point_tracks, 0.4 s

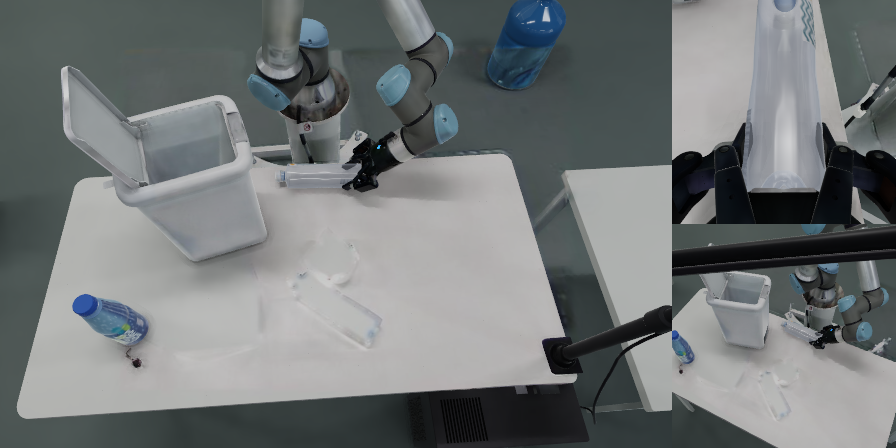R 29 -125 1100, -70 33 63, -1 -89 45, 59. Camera 952, -1 -45 -89
0: (381.8, 157.4, 1.024)
1: (347.1, 189.5, 1.082)
2: (346.6, 164.3, 1.118)

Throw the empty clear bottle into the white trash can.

0: (381.8, 156.9, 1.022)
1: (347.0, 182.5, 1.089)
2: (346.7, 170.1, 1.107)
